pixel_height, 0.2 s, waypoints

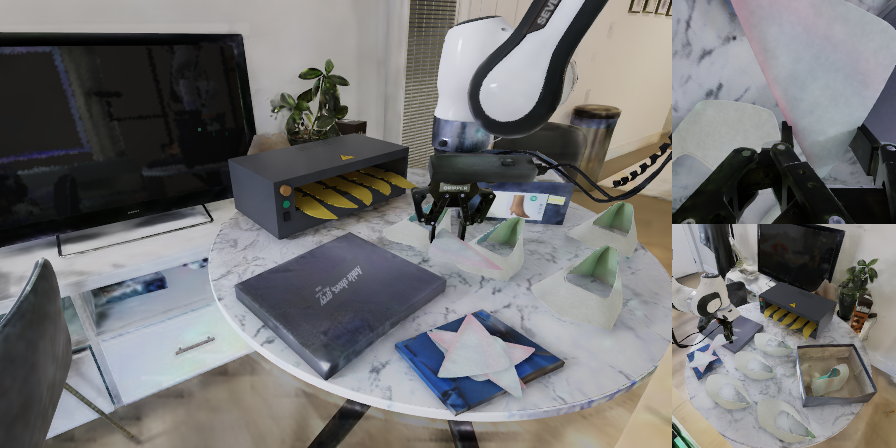R 197 322 581, 1 100 2, -100 1 7, 48. Camera 445, -1 45 89, 100 2 0

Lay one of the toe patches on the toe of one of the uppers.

R434229120498491501479
